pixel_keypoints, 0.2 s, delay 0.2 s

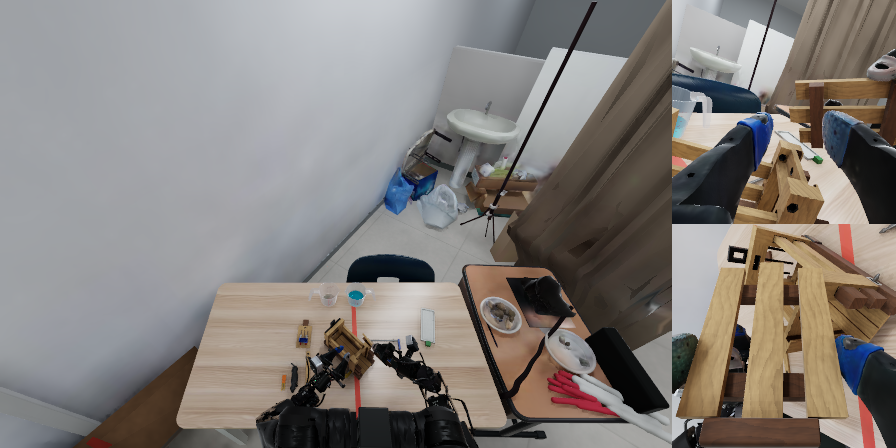R 155 456 1005, -65 -7 76, 53 68 51, 84. L 32 459 1022, 66 -71 23, 58 30 -76, 32. Camera 1221, 1 -71 -71

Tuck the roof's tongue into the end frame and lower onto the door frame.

R560704513528676500532691482 L487729501512693505506682497
